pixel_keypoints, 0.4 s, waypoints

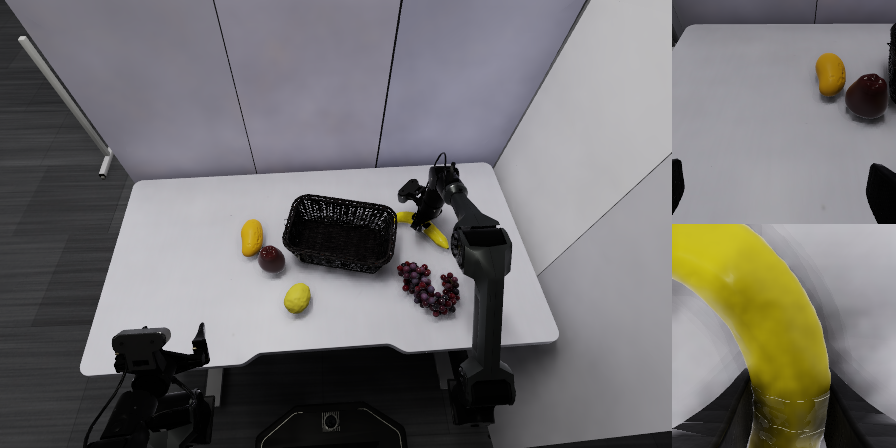R 256 1 1087, -5 53 85, 66 -61 43, 33. L -312 208 698, -10 -44 89, 99 -4 9, 100. Camera 925, 0 -55 -84

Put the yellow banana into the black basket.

R608444461594480478597472464 L316739500
